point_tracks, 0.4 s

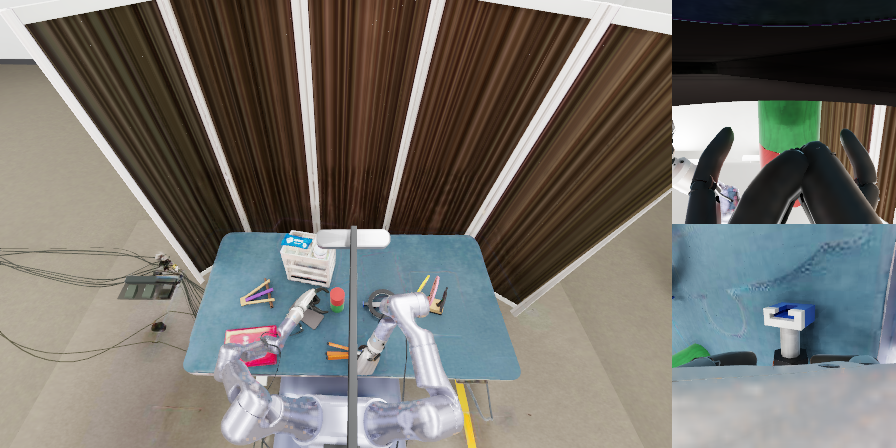R 94 528 1144, -9 13 99, -13 98 -14, 42, tips -16 93 119, -32 123 143, -31 74 86, -43 74 67, -58 71 57. L -44 354 1288, 98 13 13, 2 -79 62, 85, tips 27 78 136, 43 148 145, 34 77 77, 47 83 63, 62 81 51. Camera 1289, 0 -62 -79
0: (365.1, 366.6, 1.025)
1: (360.5, 347.7, 1.148)
2: (358.6, 364.0, 1.139)
3: (-0.016, 0.093, 0.119)
4: (-0.032, 0.123, 0.143)
5: (-0.031, 0.074, 0.086)
6: (-0.043, 0.074, 0.067)
7: (-0.058, 0.071, 0.057)
10: (299.7, 299.8, 1.273)
11: (326.8, 291.5, 1.320)
12: (325.8, 313.8, 1.256)
13: (0.027, 0.078, 0.136)
14: (0.043, 0.148, 0.145)
15: (0.034, 0.077, 0.077)
16: (0.047, 0.083, 0.063)
17: (0.062, 0.081, 0.051)

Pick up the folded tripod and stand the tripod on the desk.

0: (365.2, 367.3, 1.026)
1: (360.3, 348.8, 1.149)
2: (358.9, 364.3, 1.141)
3: (-0.016, 0.093, 0.120)
10: (298.9, 299.1, 1.273)
11: (325.9, 290.0, 1.323)
12: (325.0, 313.4, 1.256)
14: (0.043, 0.147, 0.145)
